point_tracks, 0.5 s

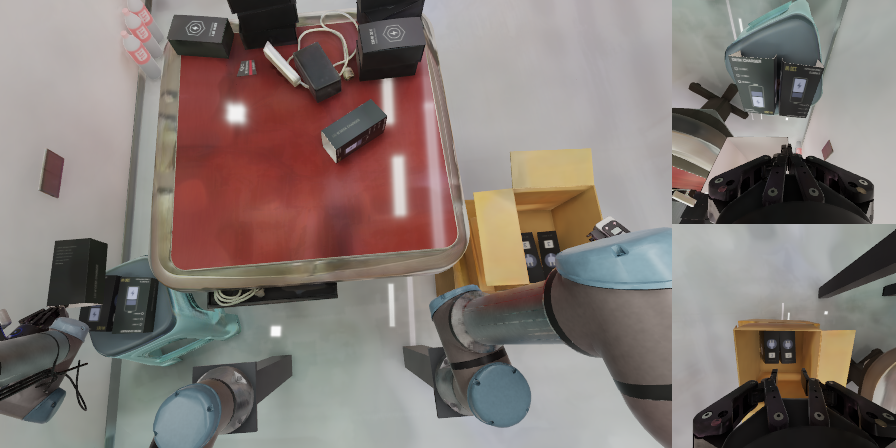R 659 82 939, 3 5 100, -100 5 3, 40. L -766 223 1011, 0 -48 88, -100 8 5, 3. Camera 1008, -4 -28 -96
0: (624.3, 257.2, 0.819)
1: (600.9, 255.0, 0.938)
2: (577.3, 256.0, 0.940)
10: (31.1, 335.7, 0.906)
11: (59.1, 303.9, 1.012)
12: (66.8, 303.3, 1.011)

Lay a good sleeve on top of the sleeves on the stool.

0: (624.5, 257.2, 0.819)
1: (600.9, 254.9, 0.938)
2: (577.5, 255.9, 0.939)
10: (29.7, 360.7, 0.995)
11: (57.6, 328.6, 1.100)
12: (63.8, 328.5, 1.099)
